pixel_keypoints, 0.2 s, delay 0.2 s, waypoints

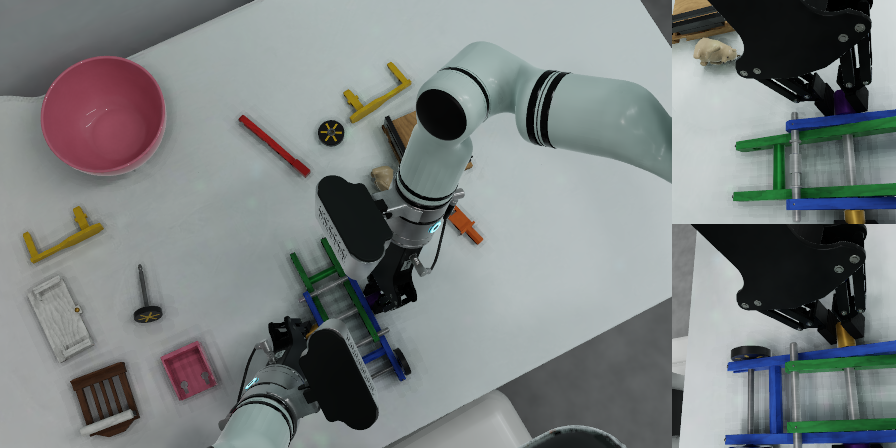R 48 84 927, -18 59 79, -42 -77 48, 16. L -35 129 919, 15 -25 96, 42 89 17, 11. Camera 949, 0 -23 -97

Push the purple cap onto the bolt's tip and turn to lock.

R587577484545622508537599491 L432685498474675494466652503
